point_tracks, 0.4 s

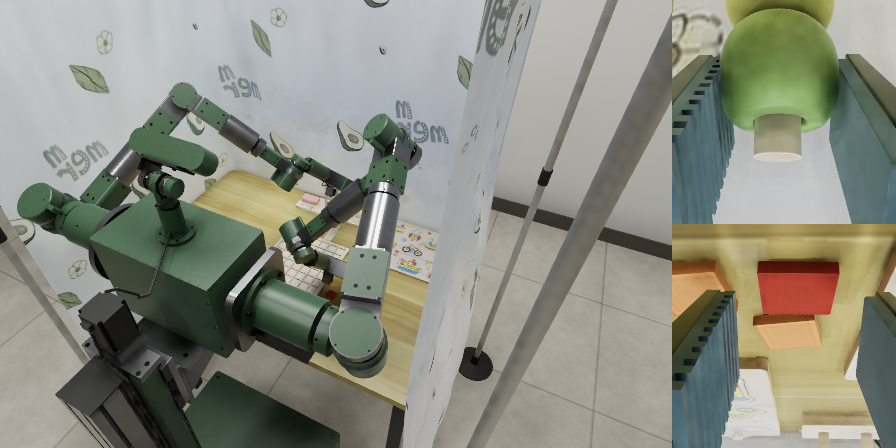R 17 128 1299, 32 19 93, -87 -32 37, 32. L 40 -121 1443, 48 17 86, -74 -45 50, 26. Camera 997, 0 -75 -67
0: (328.0, 263.4, 1.187)
1: (349.8, 271.0, 1.289)
2: (334.1, 264.7, 1.308)
10: (330.1, 177.1, 1.340)
11: (343.0, 184.0, 1.455)
12: (353.7, 189.7, 1.432)

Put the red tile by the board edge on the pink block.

0: (327.9, 263.4, 1.187)
1: (349.7, 271.1, 1.289)
2: (334.1, 264.8, 1.308)
10: (330.1, 177.1, 1.340)
11: (341.5, 183.2, 1.458)
12: (355.1, 190.5, 1.428)
